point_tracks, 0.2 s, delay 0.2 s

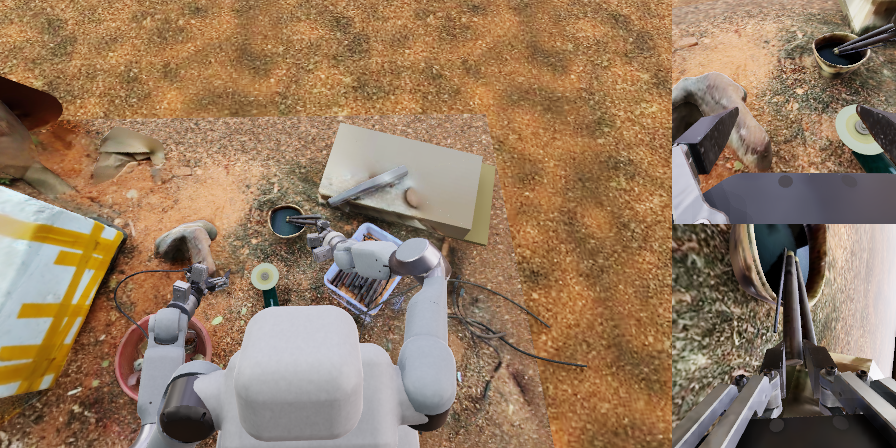R -74 -3 1603, -38 -37 84, -17 -87 -46, 18. L -396 135 1393, 19 -48 86, 97 24 -8, 101. Camera 1569, 1 -39 -92
0: (328.2, 235.6, 1.501)
1: (317.5, 227.4, 1.612)
2: (315.6, 218.7, 1.594)
10: (199.0, 286.9, 1.290)
11: (233.5, 269.5, 1.388)
12: (198.9, 260.3, 1.398)

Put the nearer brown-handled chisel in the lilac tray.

0: (329.8, 234.8, 1.484)
1: (318.3, 224.5, 1.590)
2: (317.3, 219.9, 1.581)
